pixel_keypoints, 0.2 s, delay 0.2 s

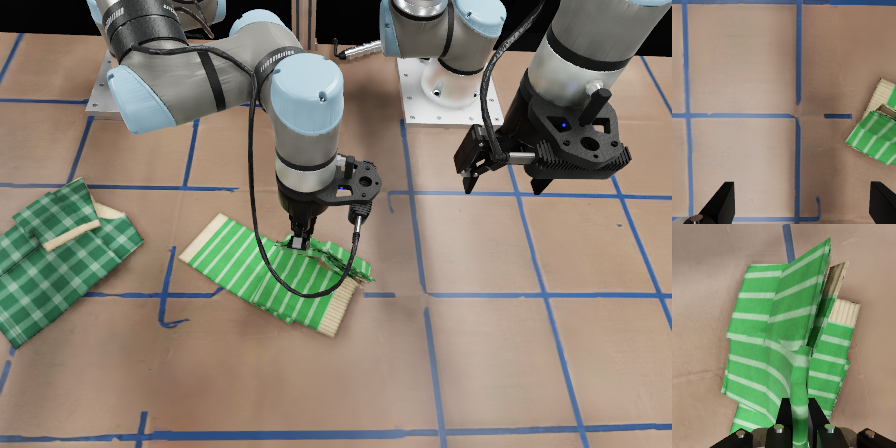R -52 24 725, -7 54 84, -15 83 -54, 12. L 215 -45 589, -7 55 84, -100 -1 -7, 88. Camera 810, 7 -50 -86

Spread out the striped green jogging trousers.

R476413516474483503471498510
